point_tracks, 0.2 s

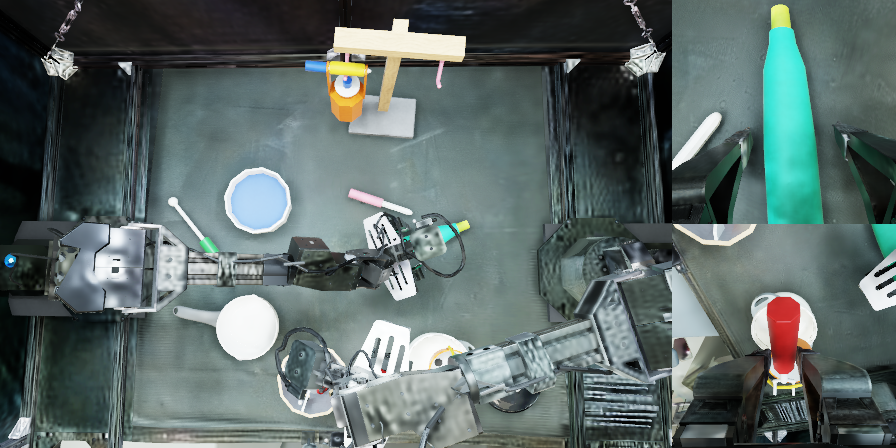R 80 208 594, 23 17 96, 27 -96 10, 17. L 148 44 818, 60 -13 79, 36 92 -12, 64. Camera 843, -3 -11 -99
0: (382.4, 391.8, 0.479)
1: (389.9, 387.1, 0.592)
2: (396.9, 360.4, 0.596)
10: (380.8, 259.0, 0.723)
11: (421.7, 267.2, 0.812)
12: (404.9, 226.5, 0.823)

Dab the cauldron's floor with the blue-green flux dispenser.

0: (381.8, 389.6, 0.481)
1: (391.6, 379.4, 0.595)
2: (395.4, 365.2, 0.597)
10: (380.5, 258.5, 0.728)
11: (420.6, 266.7, 0.818)
12: (403.9, 226.2, 0.828)
